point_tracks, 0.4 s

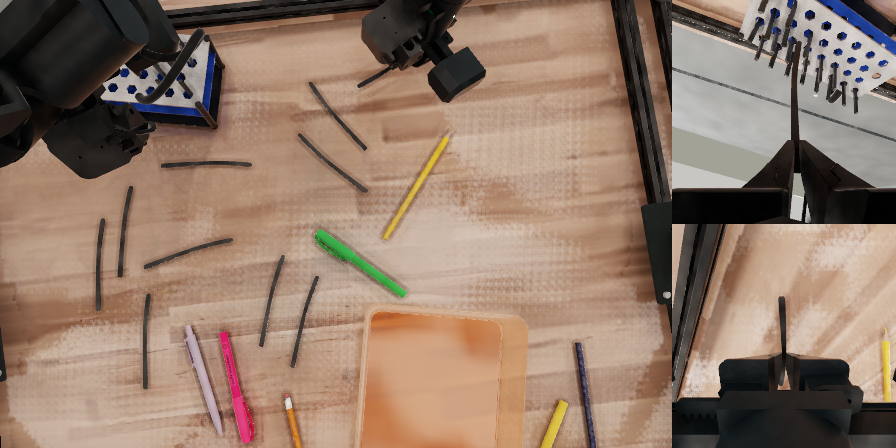R 77 -207 692, -27 29 92, 58 81 -9, 3. L -221 -161 474, -8 -53 84, -91 38 15, 3. Camera 699, 0 -12 -99
0: (438.2, -3.8, 0.582)
1: (391.2, 53.2, 0.693)
2: (402.1, 67.6, 0.691)
10: (26.4, 81.4, 0.373)
11: (69.6, 44.3, 0.476)
12: (92.2, 32.9, 0.472)

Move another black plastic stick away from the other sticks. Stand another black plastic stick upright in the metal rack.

0: (438.7, -4.7, 0.581)
1: (392.3, 53.2, 0.692)
2: (401.7, 65.5, 0.690)
10: (56.7, 97.6, 0.407)
11: (88.6, 58.2, 0.509)
12: (107.6, 49.9, 0.507)
